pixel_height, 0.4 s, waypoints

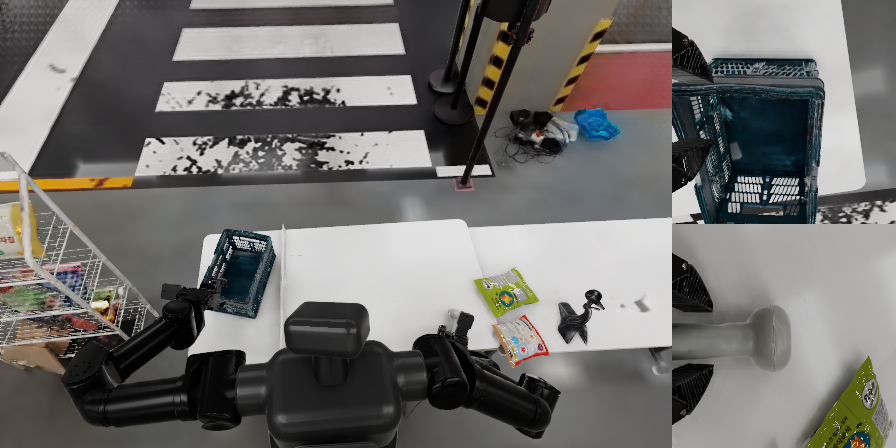R 429 1491 509, 23 79 57, 92 1 -39, 46. L -409 1289 582, 6 88 47, 16 -47 87, 50. Camera 1524, -1 83 56, 100 1 0

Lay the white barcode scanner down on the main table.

R452333032499500500454 L223293235500500500501
